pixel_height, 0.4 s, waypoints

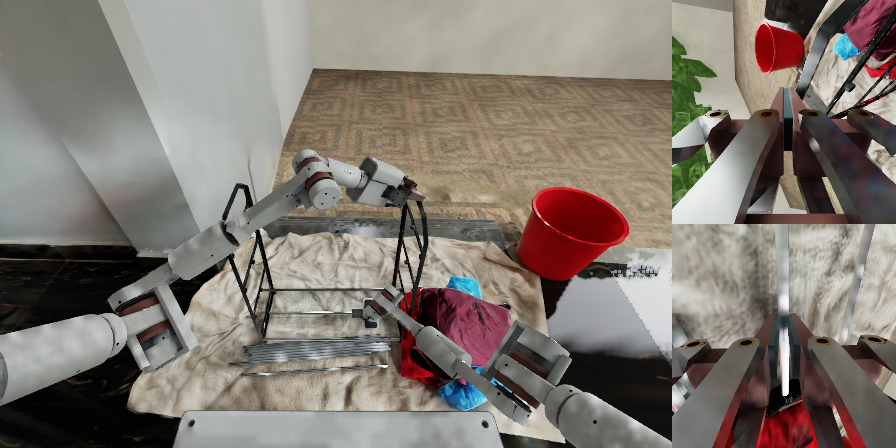R 110 994 558, 6 87 49, 0 -49 87, 8. L 185 469 558, 74 55 40, -49 84 -25, 0. Base. Camera 1029, 0 71 71, 100 0 0

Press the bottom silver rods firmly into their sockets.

R369313037500500499496 L417198555499500503500
